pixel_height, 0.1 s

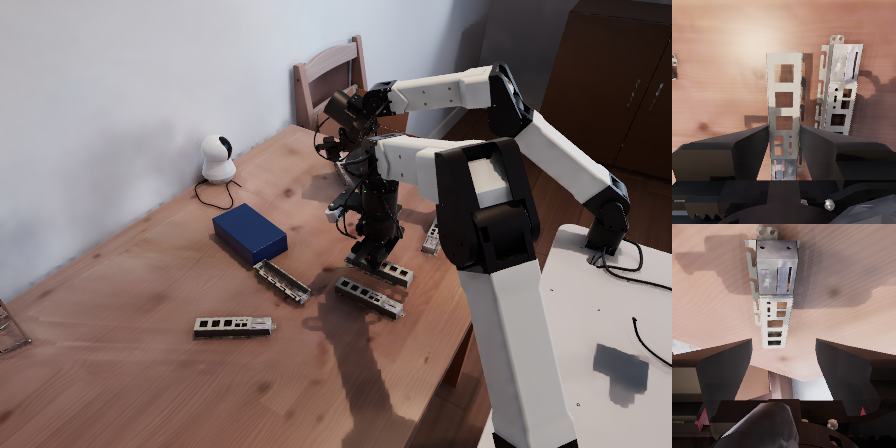R 18 573 989, -23 80 56, -94 -5 -32, 51. L 79 579 607, 3 100 6, -53 7 -85, 28. Camera 628, 0 62 78, 100 0 0

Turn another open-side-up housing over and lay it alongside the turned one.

R345158051506507494501 L379267046492500503472
